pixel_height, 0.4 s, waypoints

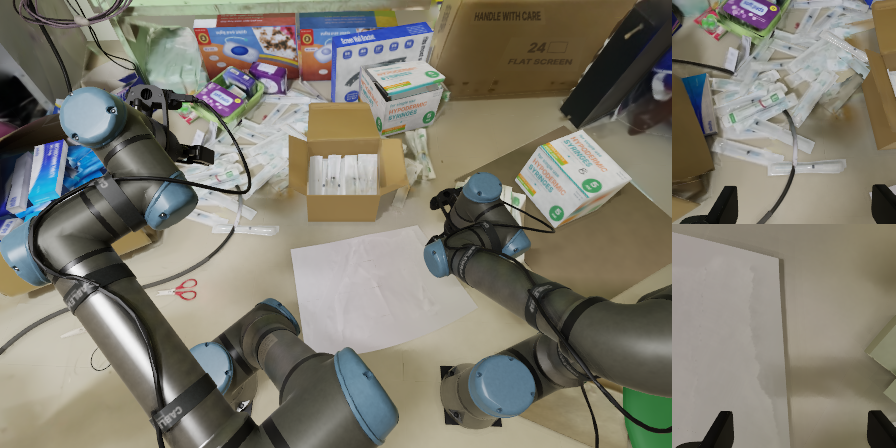R 335 1008 496, 0 100 4, 89 -1 45, 88. L -297 637 506, 2 87 49, 100 1 -6, 88. Camera 1064, 2 87 49, 100 -2 0

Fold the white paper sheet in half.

R443255028495495500500
